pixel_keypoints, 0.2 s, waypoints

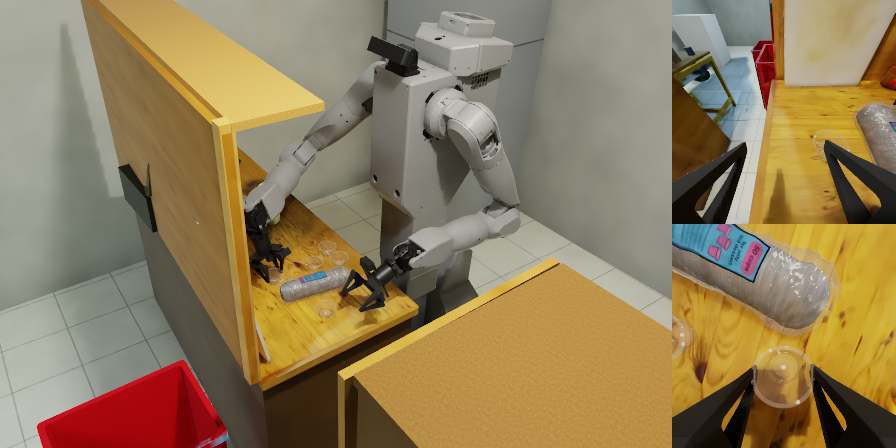R -207 168 1957, 28 89 36, -62 45 -64, 62. L 52 227 1773, -77 60 -20, -55 -47 69, 90. Camera 1292, 0 -83 -56

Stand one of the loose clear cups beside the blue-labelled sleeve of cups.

R417536480437575481423593482 L547576500508599498527627502
